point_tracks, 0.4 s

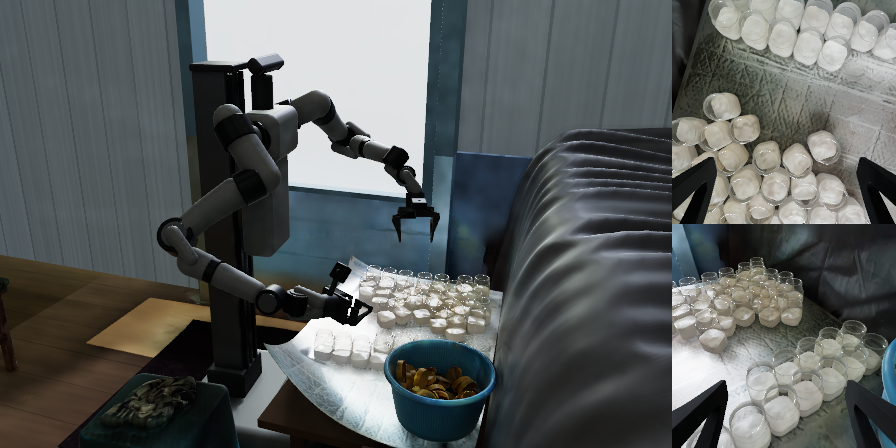R 60 208 1605, 75 4 66, 63 27 -73, 74. L 236 43 1830, 0 99 -11, -100 0 1, 89. Base. Camera 978, 0 -94 -34
0: (324.0, 306.2, 1.525)
1: (347.3, 297.8, 1.639)
2: (371.3, 310.9, 1.571)
10: (415.3, 198.3, 1.843)
11: (397.2, 238.4, 1.831)
12: (434.2, 238.5, 1.830)
base: (0.000, 0.000, 0.000)

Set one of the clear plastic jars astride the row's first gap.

0: (324.0, 306.2, 1.525)
1: (347.4, 297.8, 1.639)
2: (371.3, 310.8, 1.571)
base: (0.020, -0.005, 0.002)
